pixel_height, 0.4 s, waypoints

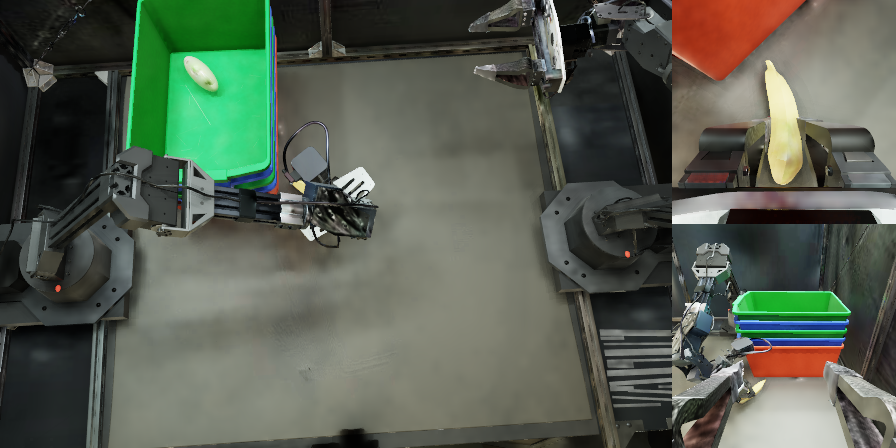R 198 741 511, -98 19 -5, -5 1 100, 65. L -46 1036 392, -34 80 49, 74 -9 66, 22. Camera 1061, -1 95 31, 100 1 0

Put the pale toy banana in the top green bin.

R479048319500500500500 L324184098500509498478
